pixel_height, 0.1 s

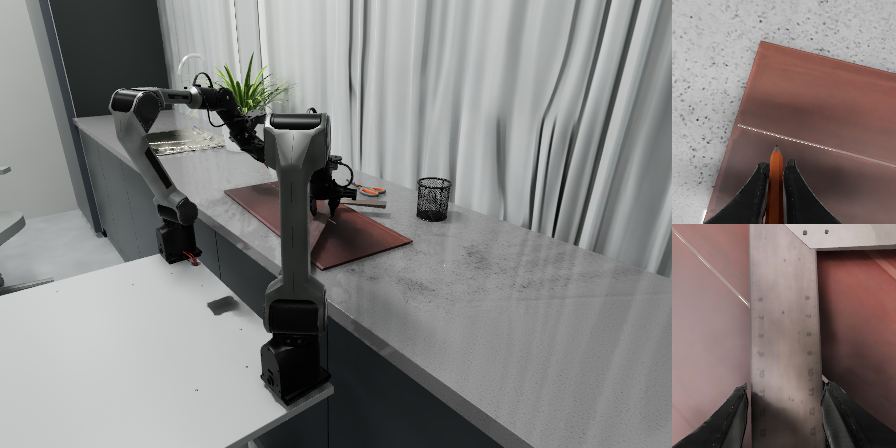R -30 386 994, 6 88 46, 98 3 -19, 37. L -232 319 1278, 42 79 45, 72 0 -69, 7. Camera 430, 0 39 92, 100 0 0

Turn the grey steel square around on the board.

R346219032497533497463 L264158110499502501493
